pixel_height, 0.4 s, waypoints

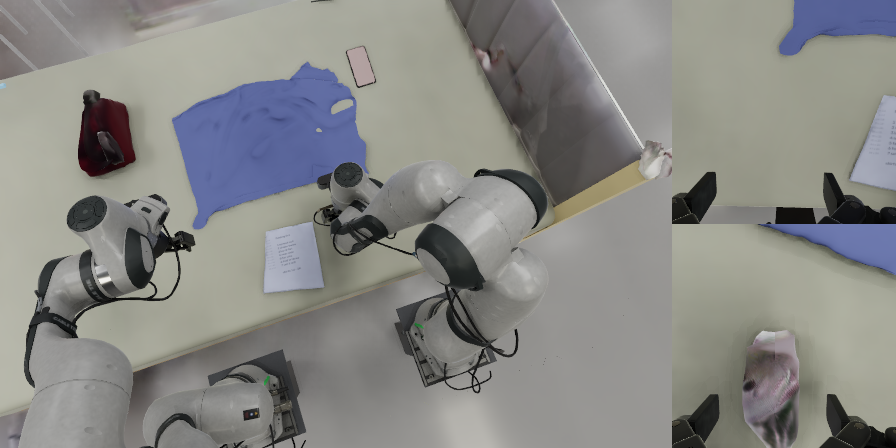R 30 1189 358, 0 100 1, 94 -1 34, 89. L -421 971 190, 1 100 0, 94 -1 33, 89. Camera 1226, 0 96 27, 100 0 0

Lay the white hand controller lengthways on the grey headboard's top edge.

R344215028499501500445 L173254255
